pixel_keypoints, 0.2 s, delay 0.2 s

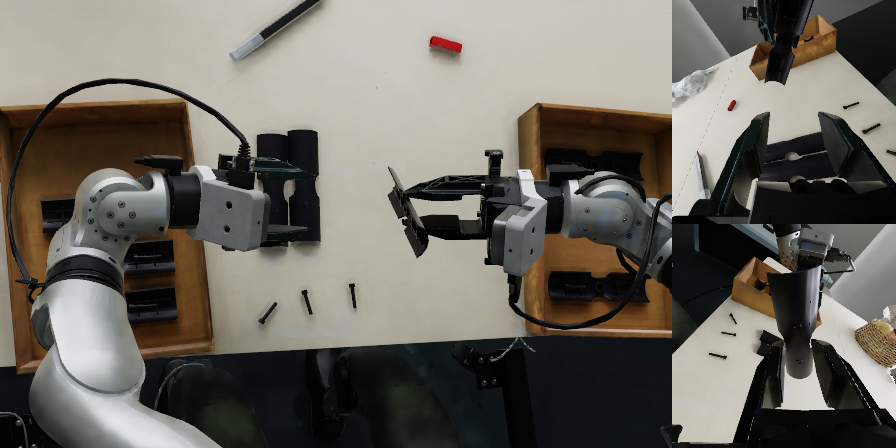R 72 -14 756, -100 1 7, -4 -90 -43, 24. L -33 -19 770, 89 1 46, -12 97 21, 46. Camera 847, 21 -13 -97

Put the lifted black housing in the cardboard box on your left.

R719476485585493462588441473 L394446531521498498527389484
